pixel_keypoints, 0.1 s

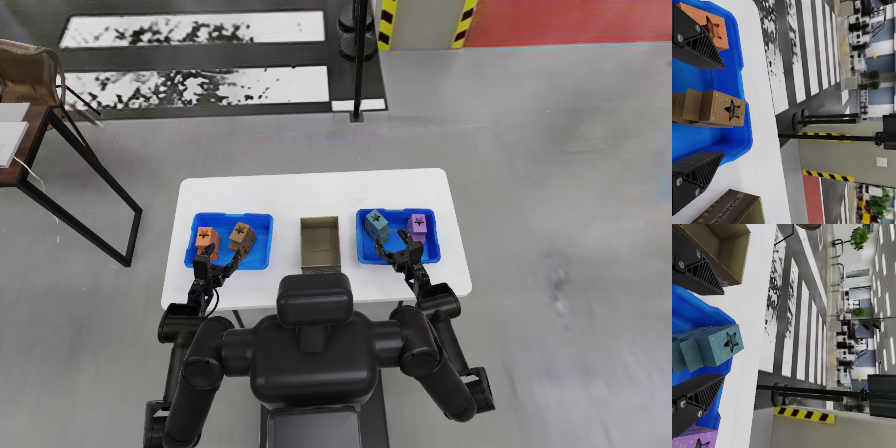R 182 34 1345, -36 -66 66, 93 -30 21, 83. L -381 79 1305, 16 -64 75, 98 18 -5, 84. Camera 1397, 1 -47 -89

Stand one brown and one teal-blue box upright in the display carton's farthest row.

R570543505542518508564504507 L377568506404537507380528508
